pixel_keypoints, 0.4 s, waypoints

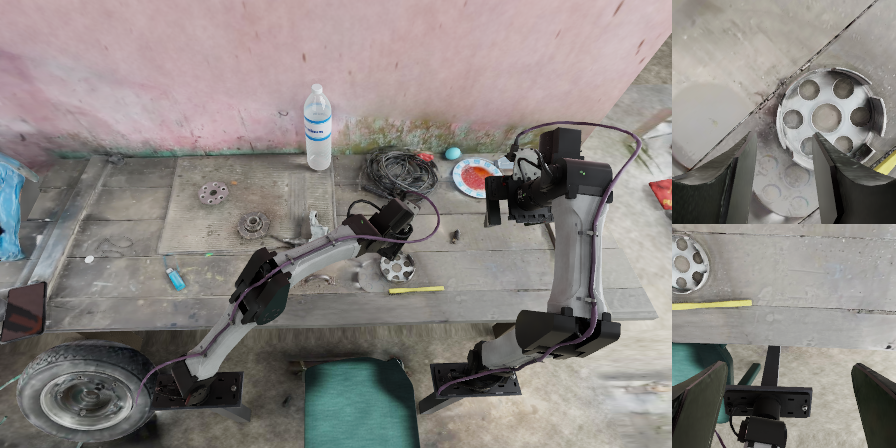R 380 -8 818, -4 12 99, 100 -4 5, 87. L 145 62 1028, 41 1 91, 76 55 -35, 39. Camera 977, 1 -54 -84

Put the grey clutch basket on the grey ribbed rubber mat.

R701483500 L536550554555553552541538548
